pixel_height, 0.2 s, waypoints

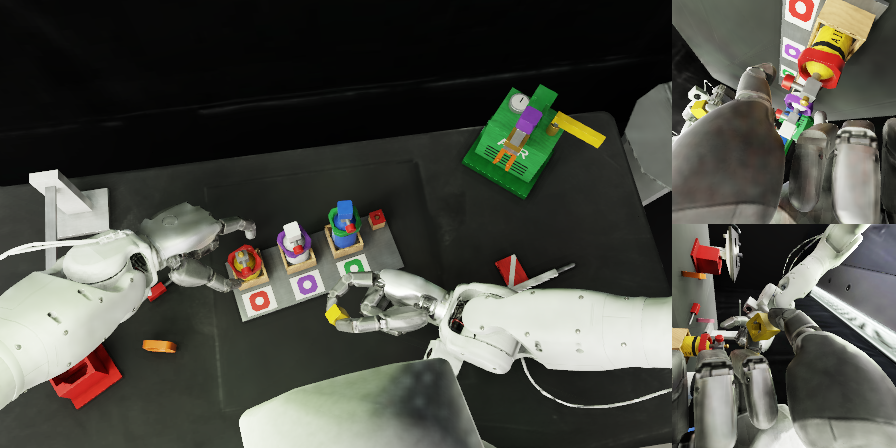R 1 857 160, -91 -1 -42, 35 -58 -74, 18, tips -49 -82 196, -48 -109 197, -27 -76 100, -7 -79 93, 14 -82 84. L -154 918 263, 49 87 -8, 22 -4 97, 67, tips -55 57 198, -53 136 199, -26 77 98, -6 78 94, 16 80 88. Camera 1028, 0 94 33, 100 0 0

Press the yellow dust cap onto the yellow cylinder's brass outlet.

R337317171500500500482t500500500i500500500l500500500 L269272173525528499501t500500500i500499500m500500500l500500500
